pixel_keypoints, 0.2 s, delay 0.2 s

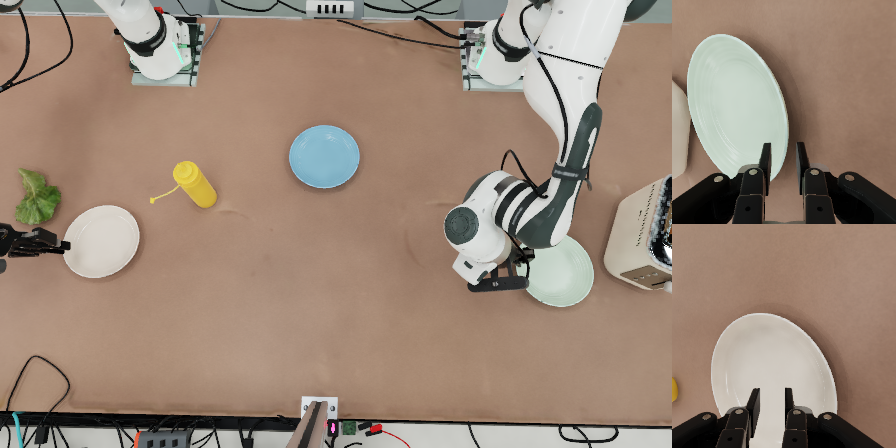R -673 58 988, 50 18 85, -84 35 42, 24. L 442 97 1006, 60 27 75, -80 17 58, 23. Camera 1051, 0 -32 -95

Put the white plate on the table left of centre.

R159522519220527522212534518 L661542500665559502687556498
